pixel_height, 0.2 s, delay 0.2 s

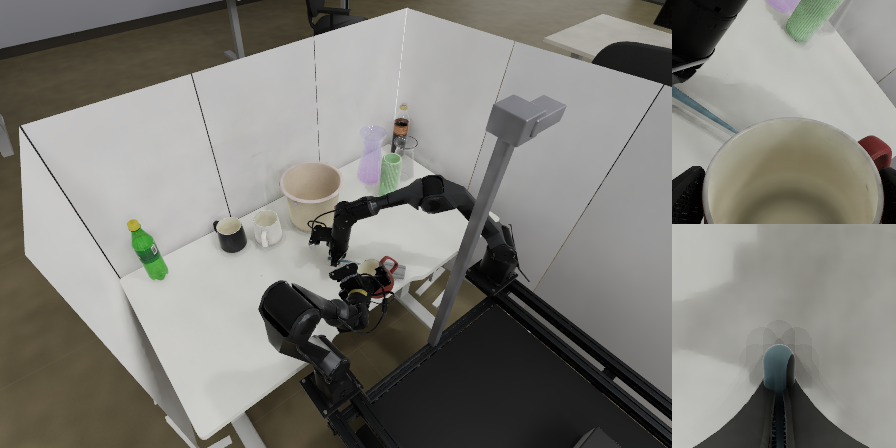R 1 1027 815, -10 99 1, 21 1 98, 1. L 90 893 665, 25 40 88, 83 -56 2, 84. Camera 1049, 0 72 69, 100 0 0

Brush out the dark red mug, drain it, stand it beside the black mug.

R336259025503500501499 L366268172507496496460
